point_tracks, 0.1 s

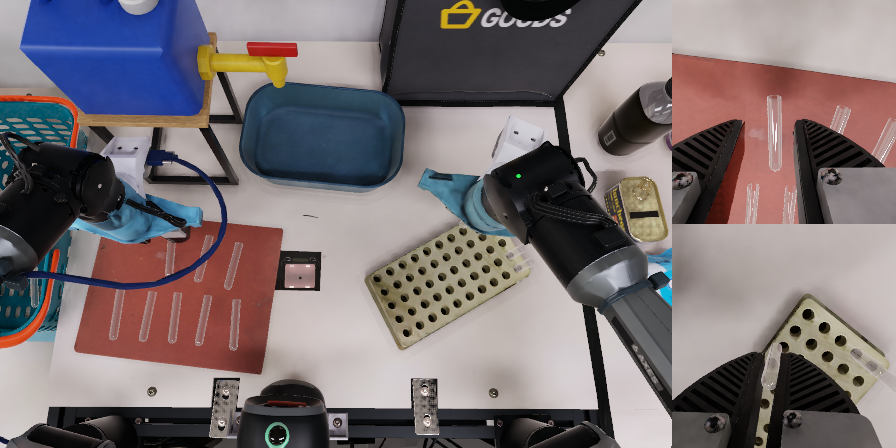R 185 -12 628, 8 6 100, 91 41 -9, 9. L -251 15 671, 0 23 97, 100 -2 1, 32. Camera 849, 0 -28 -96
0: (498.7, 206.4, 0.508)
1: (464.2, 210.5, 0.629)
2: (484.8, 219.5, 0.626)
10: (123.7, 213.6, 0.554)
11: (178.4, 234.5, 0.671)
12: (142.2, 235.1, 0.670)

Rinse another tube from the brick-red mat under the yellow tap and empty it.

0: (499.5, 207.0, 0.509)
1: (468.8, 213.1, 0.629)
2: (482.7, 219.4, 0.627)
10: (125.4, 215.9, 0.558)
11: (179.9, 238.4, 0.674)
12: (143.4, 239.4, 0.674)
